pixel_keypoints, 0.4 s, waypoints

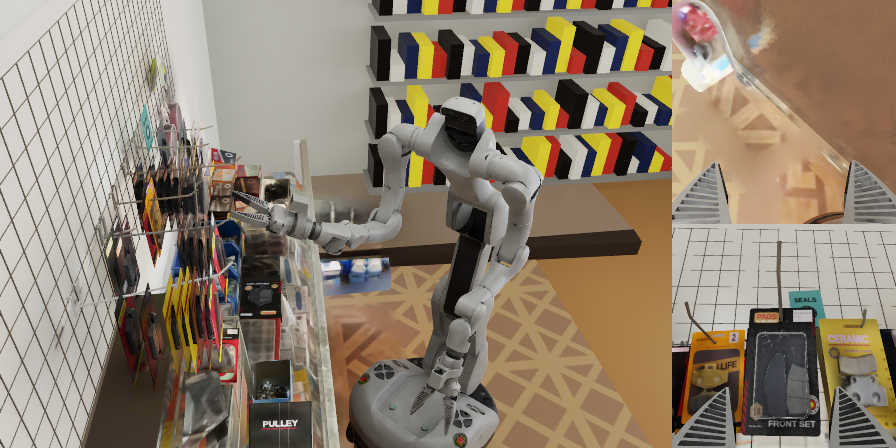R -297 -58 1740, -90 -31 -31, -9 -57 81, 95. L 306 647 1934, -29 94 17, -78 -34 52, 119. Base. Camera 1446, 0 -83 -56

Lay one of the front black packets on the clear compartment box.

R433491494395488491398453496 B500500500
